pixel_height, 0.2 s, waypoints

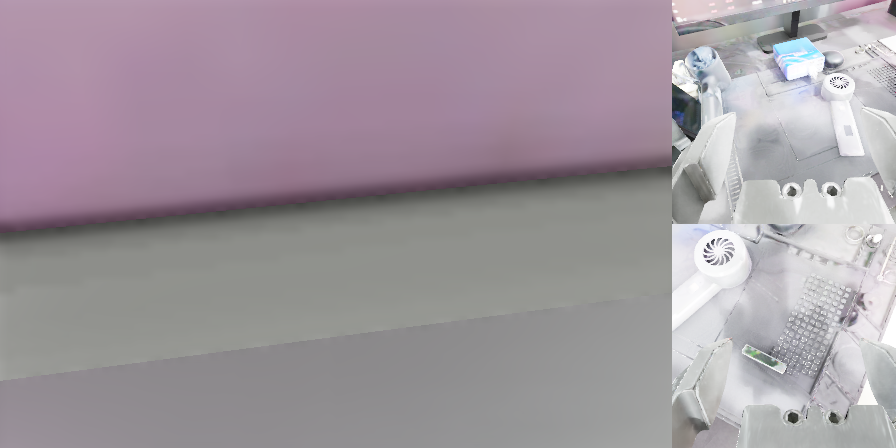R -62 285 387, 45 70 -56, -80 4 -59, 84. L 208 210 522, -17 25 -95, -99 -3 16, 84. Camera 394, 0 54 84, 100 0 0

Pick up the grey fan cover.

R276301102505502505500
